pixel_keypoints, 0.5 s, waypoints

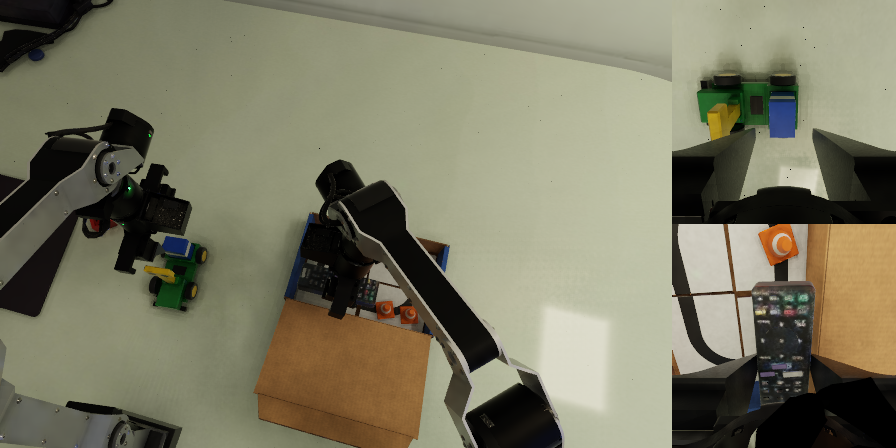R 5 97 699, -20 48 85, -26 82 -52, 43. L -280 18 701, 0 35 94, 16 -93 34, 47. Camera 771, -1 -35 -94

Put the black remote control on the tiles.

R518549552504574537498610551 L306487551341501541331552545
